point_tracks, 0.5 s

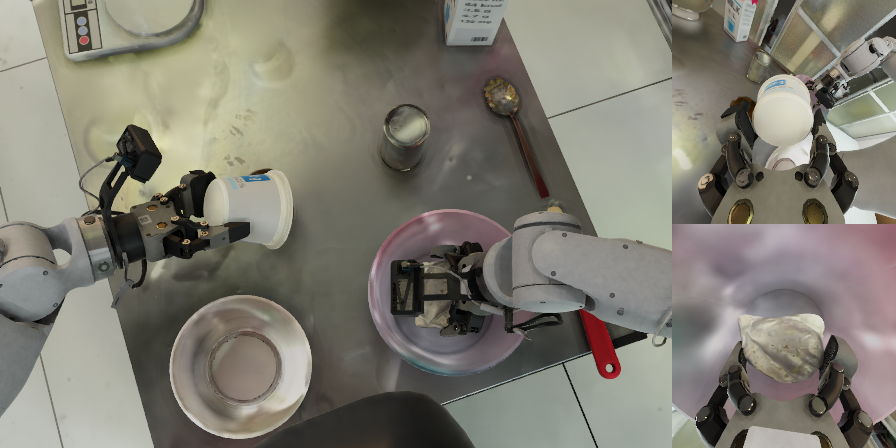R 149 97 1113, -35 23 91, 2 -97 25, 103. L -127 -18 981, 89 -28 34, 45 52 -73, 79. Camera 1159, 0 -26 -97
0: (490.4, 280.6, 1.004)
1: (445.1, 339.8, 1.098)
2: (444.1, 250.9, 1.128)
10: (133.1, 237.8, 0.940)
11: (245.4, 230.6, 0.945)
12: (216.6, 188.9, 1.017)

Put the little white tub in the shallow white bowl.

0: (486.1, 285.7, 1.030)
1: (442.7, 338.6, 1.125)
2: (441.9, 262.3, 1.153)
10: (131.3, 270.2, 0.963)
11: (229.8, 244.0, 0.949)
12: (221.6, 219.5, 0.997)
